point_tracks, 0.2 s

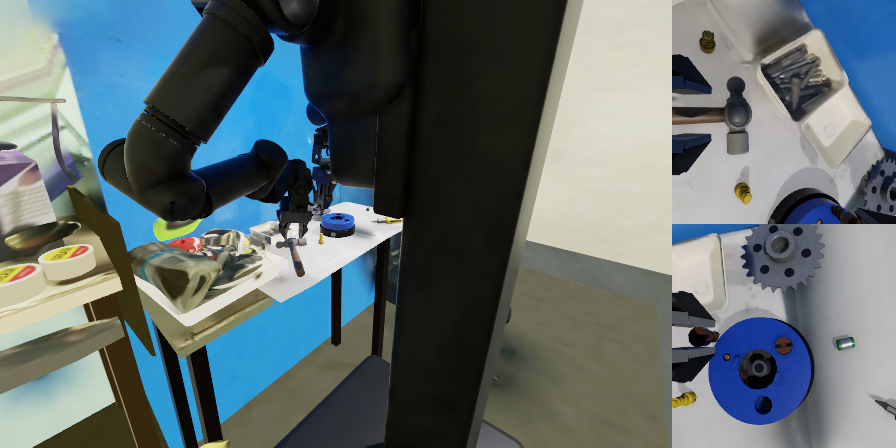R -43 -70 1021, -12 91 40, 65 37 -66, 18. L -123 25 865, -17 64 74, 97 -3 25, 35. Camera 393, 0 -94 -35
0: (326.8, 168.4, 0.972)
1: (319.7, 201.5, 1.033)
2: (326.7, 205.2, 1.008)
10: (296.0, 203.4, 0.776)
11: (302.5, 232.3, 0.872)
12: (283.3, 233.0, 0.859)

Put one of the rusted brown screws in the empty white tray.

0: (316.5, 172.1, 0.981)
1: (311.5, 205.0, 1.040)
2: (313.6, 207.3, 1.024)
10: (296.0, 203.4, 0.776)
11: (302.6, 232.2, 0.872)
12: (283.1, 233.0, 0.859)
